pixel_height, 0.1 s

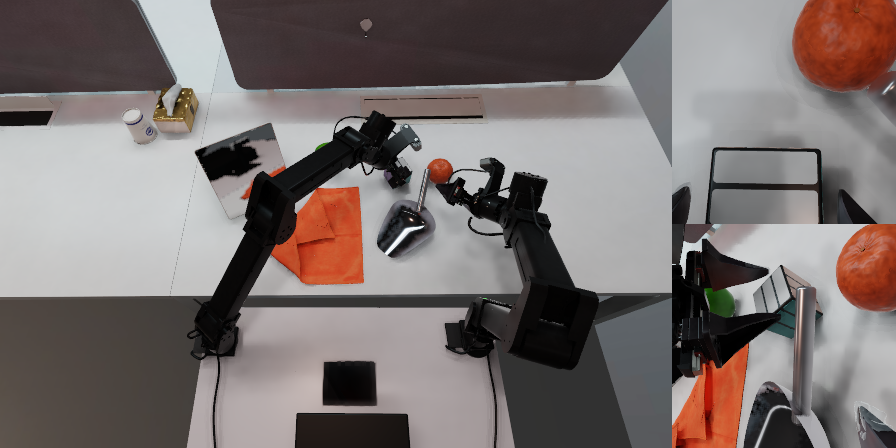R 259 769 476, -59 48 65, 69 71 11, 87. L 153 836 602, 58 77 28, 43 0 -90, 72. Camera 899, -2 89 46, 100 2 0

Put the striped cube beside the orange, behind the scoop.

R450193130500500500501 L394159109500500500502
